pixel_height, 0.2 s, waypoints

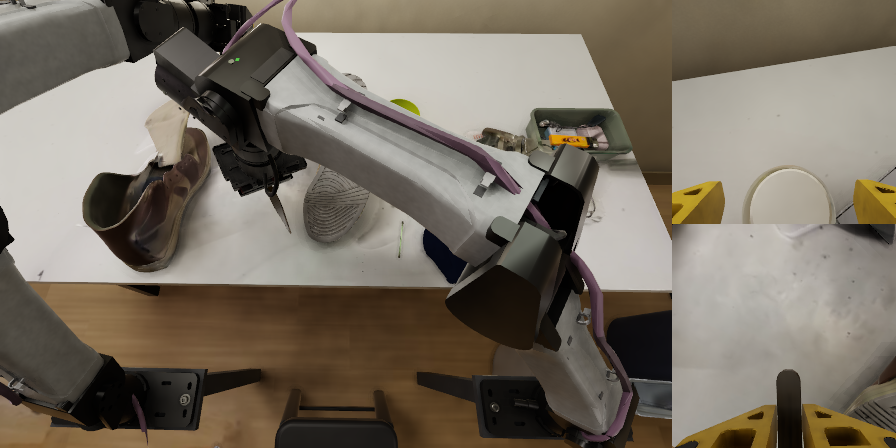R -111 422 257, -17 95 25, 90 4 43, 11. L -186 362 510, 16 59 79, 98 -1 -20, 58. Camera 542, -1 92 39, 100 1 0

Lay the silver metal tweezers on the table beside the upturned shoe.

R252185099500494499496 L225025180500500500501
